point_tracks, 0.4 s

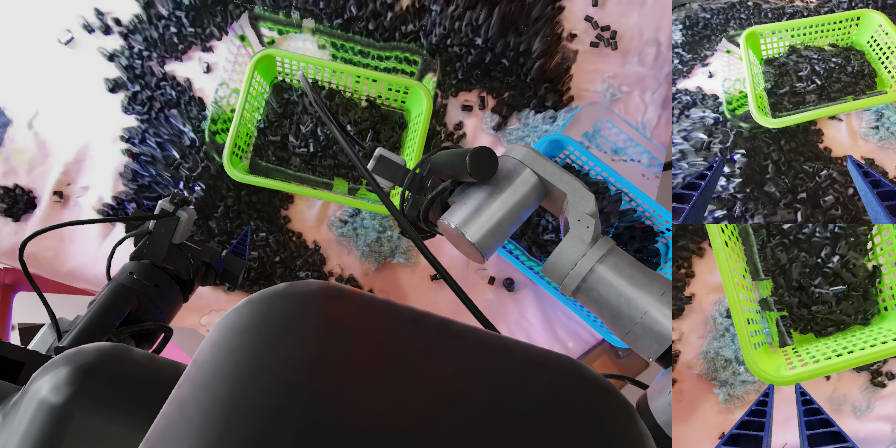R 107 -44 936, -29 -9 95, 46 -89 6, 20. L -172 -14 891, 35 -62 70, 90 43 -7, 103. Camera 1035, 0 -16 -99
0: (445.8, 198.5, 0.821)
1: (402.7, 206.2, 0.934)
2: (414.8, 182.5, 0.937)
10: (167.7, 271.6, 0.807)
11: (252.6, 233.2, 0.887)
12: (174.9, 195.5, 0.896)

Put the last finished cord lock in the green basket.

0: (471.1, 254.8, 0.832)
1: (445.1, 277.8, 0.946)
2: (442.8, 248.1, 0.953)
